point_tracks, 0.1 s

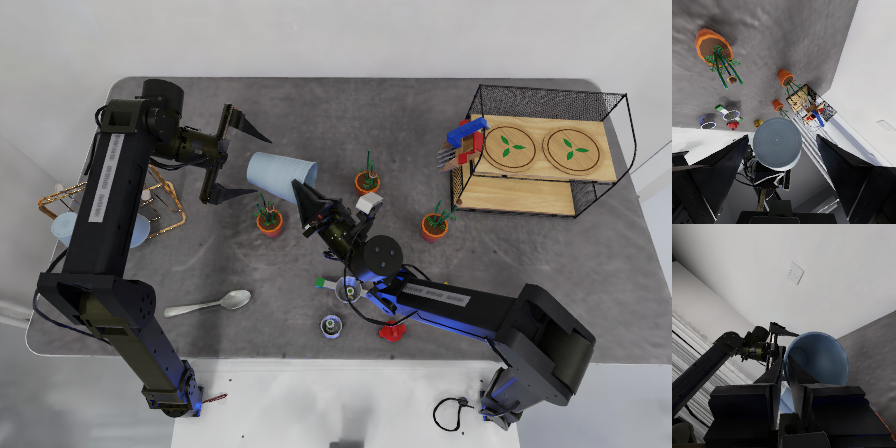R -63 -63 683, -64 -76 8, 32 -17 93, 4. L -142 -106 728, 78 15 60, 32 -93 -18, 90. Camera 887, -1 -41 -91
0: (344.7, 240.7, 0.673)
1: (296.1, 187.3, 0.671)
2: (301.8, 186.1, 0.694)
10: (191.6, 147.7, 0.656)
11: (266.5, 135.9, 0.719)
12: (249.3, 193.9, 0.738)

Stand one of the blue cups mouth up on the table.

0: (345.4, 240.2, 0.672)
1: (297.6, 186.2, 0.672)
2: (302.4, 185.1, 0.691)
10: (190.6, 147.8, 0.656)
11: (265.7, 136.4, 0.719)
12: (248.4, 194.5, 0.737)
